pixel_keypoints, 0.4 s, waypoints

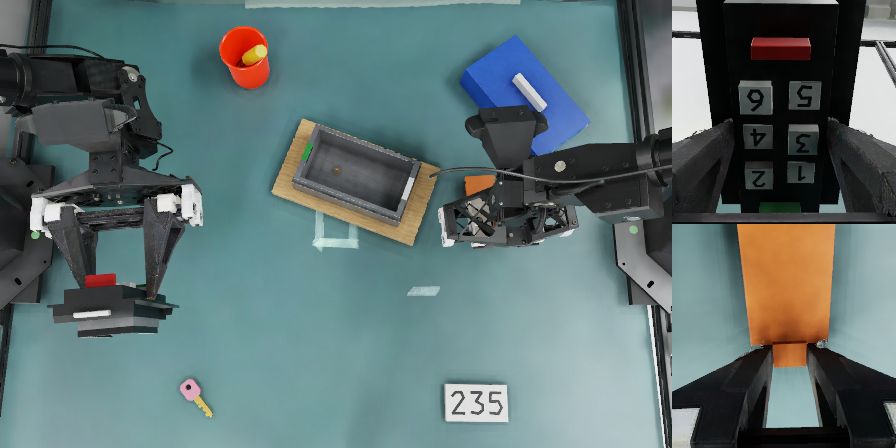R 198 17 763, 0 26 97, 100 -8 2, 17. L -201 62 551, 9 97 -23, -100 9 -3, 48. Camera 769, -1 -21 -98

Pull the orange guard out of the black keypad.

R679481503645521503660518502 L286418500275601501300597499
